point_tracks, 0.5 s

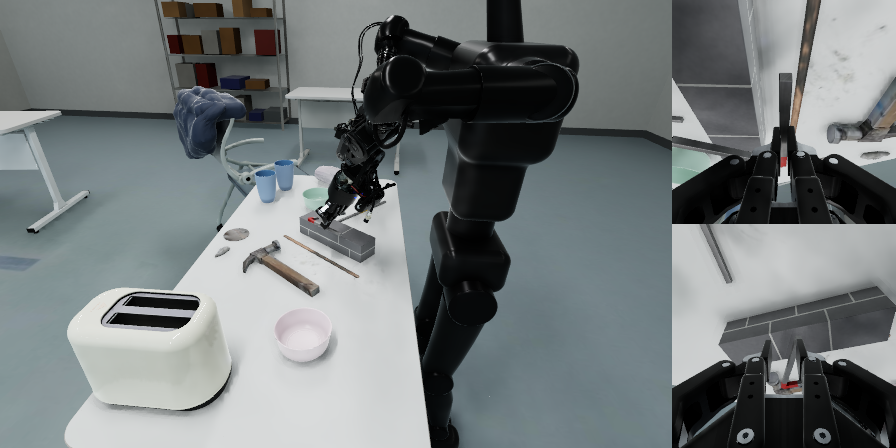R 35 -81 1075, -32 91 26, 52 40 -75, 26. L -29 -1 990, -36 62 70, -66 36 -66, 8. Camera 572, 0 -88 -48
0: (361.1, 158.5, 1.044)
1: (343.4, 194.3, 1.093)
2: (351.8, 199.6, 1.058)
10: (341.7, 194.0, 0.907)
11: (322.1, 225.3, 0.981)
12: (329.0, 221.7, 0.999)

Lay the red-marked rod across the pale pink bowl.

0: (379.6, 150.4, 1.159)
1: (362.1, 183.1, 1.206)
2: (372.7, 188.1, 1.169)
10: (339.3, 215.4, 0.802)
11: (317.2, 249.4, 0.874)
12: (321.9, 245.8, 0.888)
